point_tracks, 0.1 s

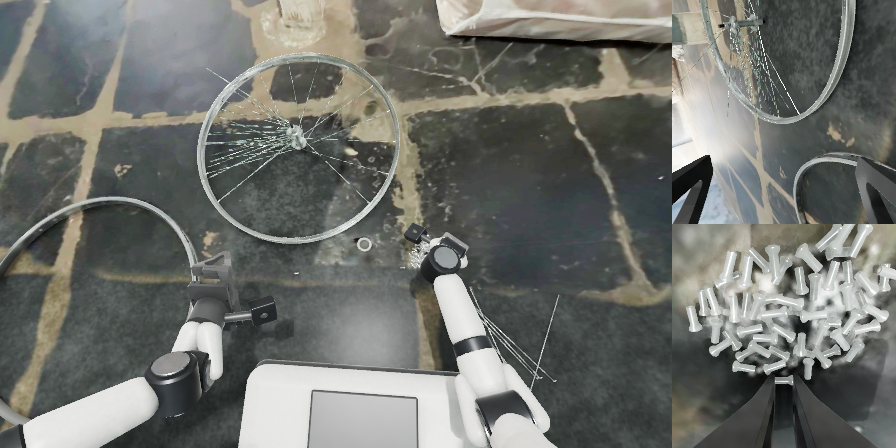R 267 105 935, 7 35 94, 63 -74 23, 11. L -205 98 682, 5 -52 85, 1 85 52, 89. Camera 941, -7 -35 -94
0: (448.8, 251.6, 0.823)
1: (435.0, 268.7, 0.932)
2: (441.7, 259.7, 0.939)
10: (205.9, 322.9, 0.580)
11: (233.1, 296.7, 0.710)
12: (223.4, 252.0, 0.654)

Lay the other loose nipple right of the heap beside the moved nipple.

0: (451.4, 252.8, 0.818)
1: (437.6, 269.2, 0.927)
2: (443.5, 261.1, 0.933)
